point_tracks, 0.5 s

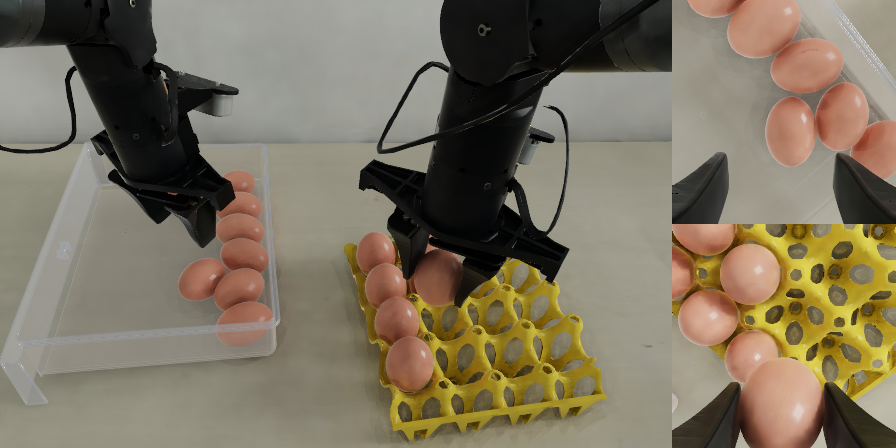R 88 43 456, -5 72 69, 81 44 -39, 42. L -153 -5 536, 8 70 71, 83 35 -44, 55. Camera 457, 1 -75 -66
0: (471.6, 162.1, 0.373)
1: (408.0, 258.2, 0.468)
2: (472.6, 292.6, 0.444)
10: (141.2, 118.7, 0.451)
11: (209.5, 233.1, 0.519)
12: (156.5, 206.7, 0.553)

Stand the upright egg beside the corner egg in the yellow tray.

0: (474.2, 183.8, 0.414)
1: (424.0, 275.2, 0.506)
2: (479.5, 302.5, 0.481)
10: (163.9, 159.0, 0.496)
11: (218.2, 267.7, 0.554)
12: (168.8, 242.6, 0.589)
